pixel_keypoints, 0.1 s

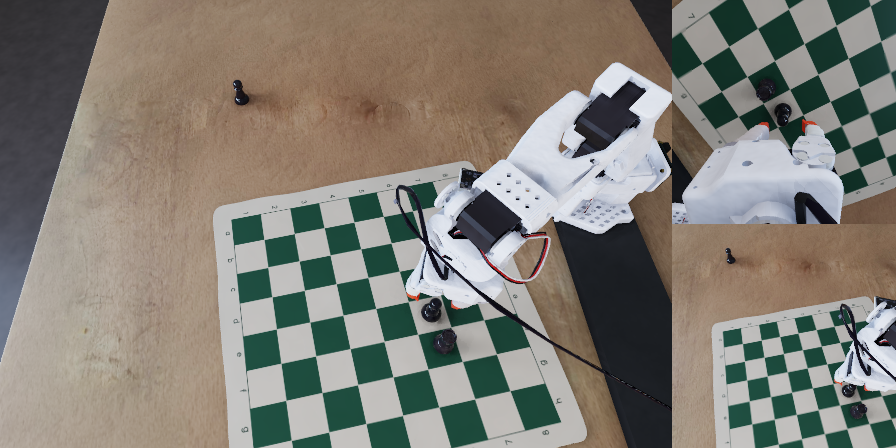R 104 73 449, 4 47 88, -96 -24 17, 33. Camera 493, -3 -48 -88

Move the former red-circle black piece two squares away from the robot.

R628531498631619498574596499
